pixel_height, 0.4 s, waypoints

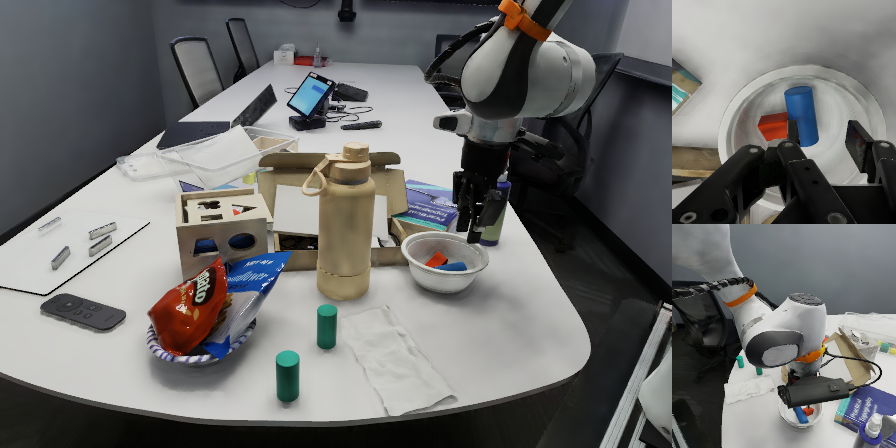R 245 354 715, -3 100 -1, 20 0 -98, 40. Camera 457, 1 44 90, 100 -3 0

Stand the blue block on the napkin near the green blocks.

R464247067496504502501
